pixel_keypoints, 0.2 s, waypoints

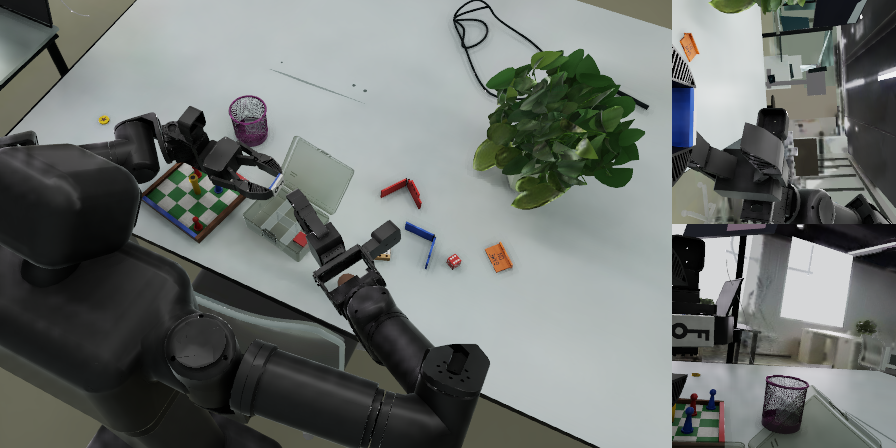R -78 -42 1226, -51 -70 50, 15 49 86, 58. L -124 -80 1255, 87 40 -28, -48 79 -38, 39. Camera 1236, 0 -51 -86

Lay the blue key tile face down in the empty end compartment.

R496540491458462501471497501 L387397495430454509443426506
